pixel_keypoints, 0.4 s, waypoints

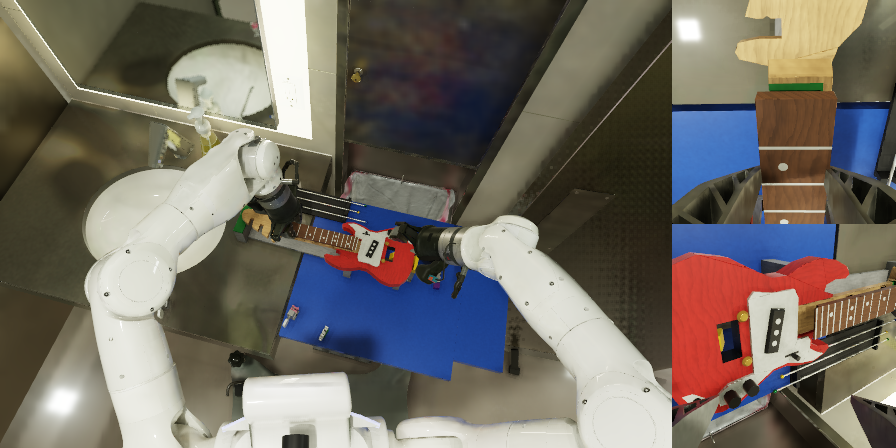R 151 45 964, -48 0 88, -79 -44 -43, 67. L -95 12 1070, 23 47 85, 24 -88 42, 35. Camera 1083, 1 -44 -90

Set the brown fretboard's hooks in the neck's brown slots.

R603533500581543502551517499 L450469504467501496465511510
